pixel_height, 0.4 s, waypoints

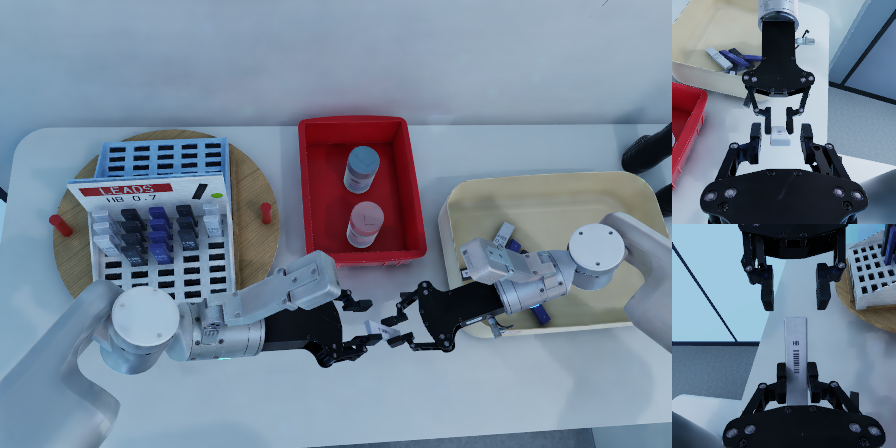R 146 711 130, -89 34 -29, -24 18 95, 19. L 95 654 128, 90 41 13, 22 -18 -96, 35. Camera 868, 9 93 36, 100 -10 0

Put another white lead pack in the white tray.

R396331156500500500487 L364330188500499499493
